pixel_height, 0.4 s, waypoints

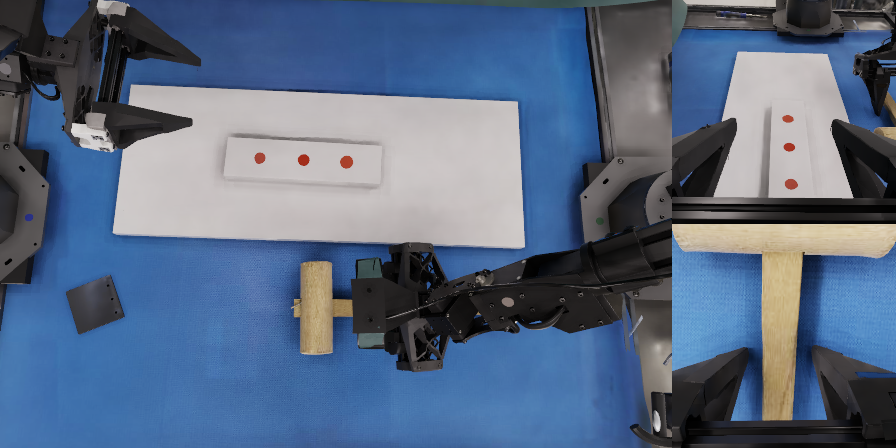R 85 650 20, -42 91 -1, -4 -1 100, 43. L -148 474 244, 98 17 -7, -7 -3 -100, 65. Camera 666, 4 98 20, 100 -4 0

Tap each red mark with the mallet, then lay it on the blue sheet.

R383307025500500499523 L181089192500500500501
